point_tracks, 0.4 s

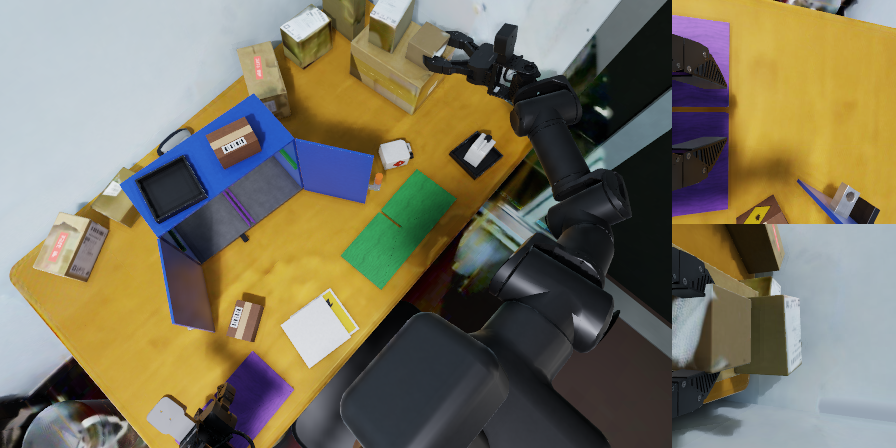R 240 -450 1056, -76 -48 43, 61 -75 24, 65. L -266 386 901, -26 8 96, 65 -73 23, 53. Camera 1028, 0 -31 -95
0: (473.8, 61.4, 1.004)
1: (421.5, 57.4, 1.045)
2: (440.1, 35.8, 1.066)
10: (211.3, 423.6, 0.785)
11: (224.9, 388.6, 0.909)
12: (200.7, 416.5, 0.892)

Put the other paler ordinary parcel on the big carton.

0: (473.3, 61.5, 1.003)
1: (416.2, 62.8, 1.040)
2: (444.6, 30.3, 1.071)
10: (211.3, 423.5, 0.785)
11: (224.8, 388.8, 0.909)
12: (200.9, 416.3, 0.892)
